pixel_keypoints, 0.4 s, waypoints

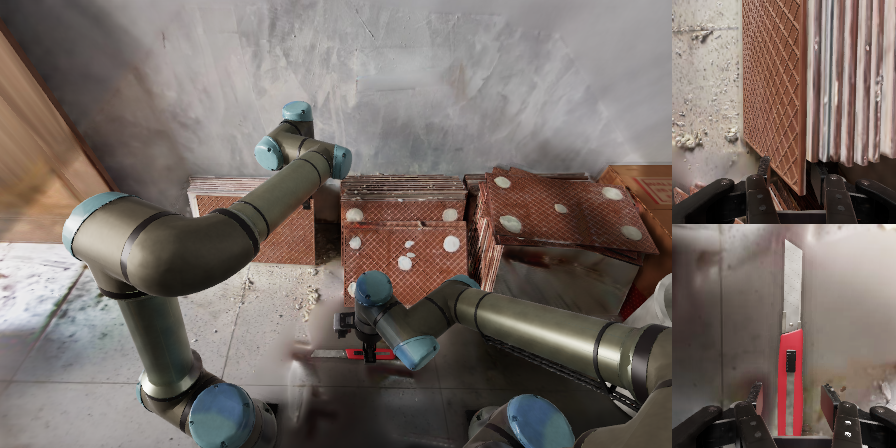R 87 338 860, 3 67 74, 2 -74 67, 56. L -91 -72 1015, 2 67 74, 8 -74 67, 40. Camera 930, -3 -67 -74

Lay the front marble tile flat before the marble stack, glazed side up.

R534656500532707496531661503 L466434469471466476468489468
